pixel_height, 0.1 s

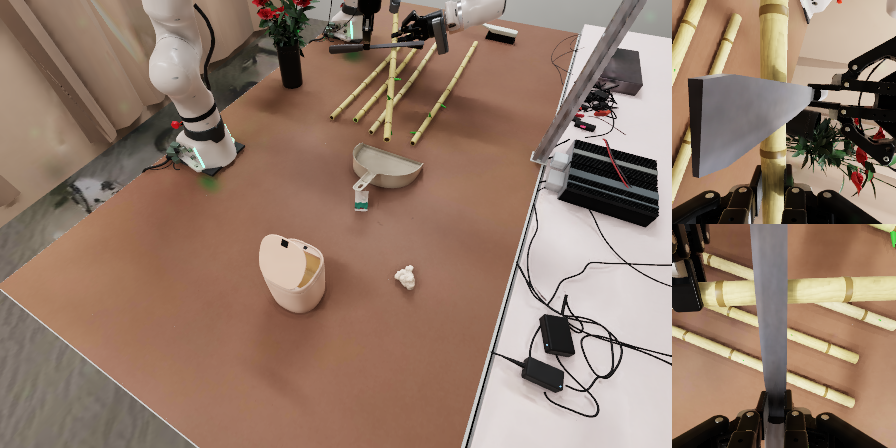R 94 541 1195, -1 100 9, -15 8 -99, 17. L 200 544 1248, -92 37 16, -38 -92 -10, 20. Camera 770, -2 79 61, 100 3 0

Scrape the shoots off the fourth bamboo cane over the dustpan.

R365053216499499499483 L396038225500500499480
